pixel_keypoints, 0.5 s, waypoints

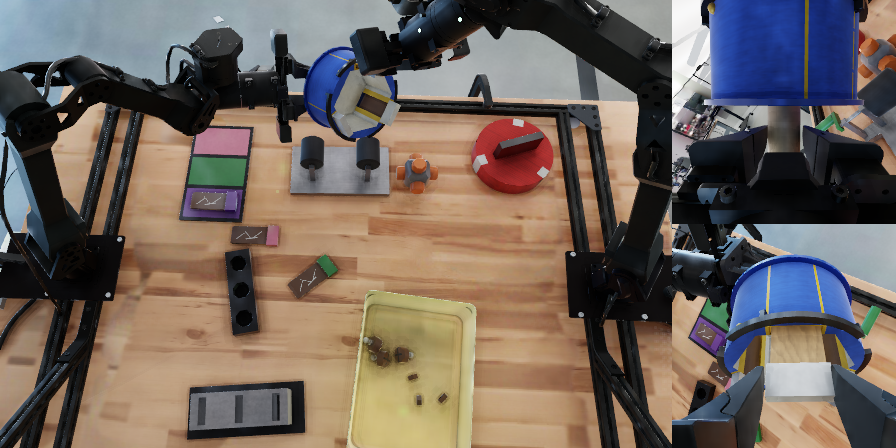R 69 -228 715, -46 11 88, 83 -29 47, 37. L -19 -238 843, 97 -12 21, -1 85 53, 30. Camera 863, -1 -37 -93

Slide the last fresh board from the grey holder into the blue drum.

R594209513536266523547263498 L419300500489302490489285509
